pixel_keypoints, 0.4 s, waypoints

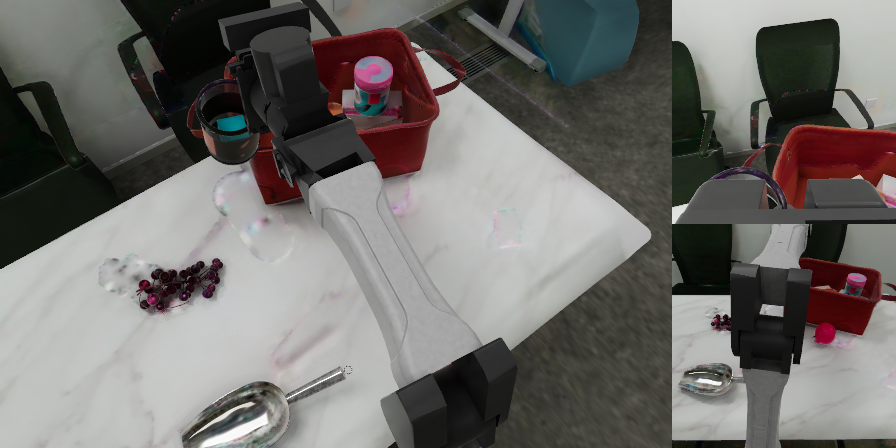R -111 -175 622, -44 -59 68, 90 -35 28, 4. Camera 771, 0 -47 -88

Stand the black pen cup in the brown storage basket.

R466322539438263533451259529
